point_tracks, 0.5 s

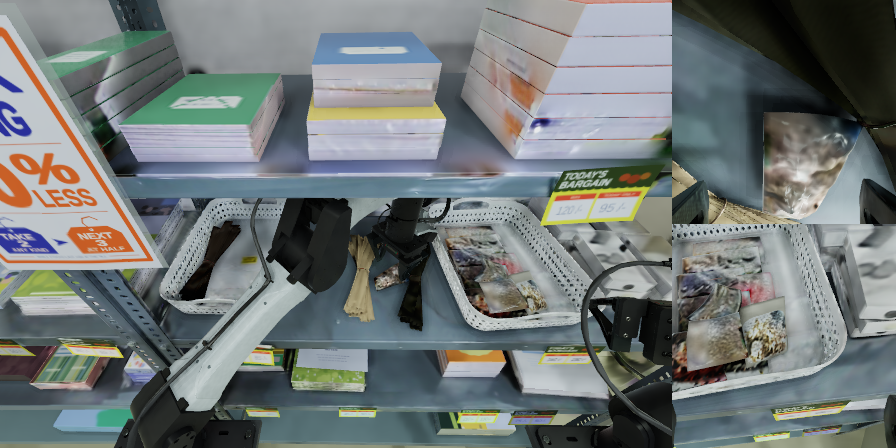R 412 117 407, 11 -11 99, 99 5 -11, 98. L 124 92 662, -7 80 59, 60 50 -62, 71. Camera 550, -2 -75 -67
0: (746.8, 357.5, 0.288)
1: (590.1, 305.9, 0.413)
2: (684.5, 312.5, 0.400)
10: (402.3, 221.6, 0.591)
11: (406.9, 277.8, 0.634)
12: (377.6, 253.6, 0.690)

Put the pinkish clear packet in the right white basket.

0: (746.7, 357.3, 0.288)
1: (589.9, 305.9, 0.413)
2: (684.7, 312.5, 0.400)
10: (400.3, 232.3, 0.601)
11: (401.9, 289.0, 0.636)
12: (372.7, 264.8, 0.692)
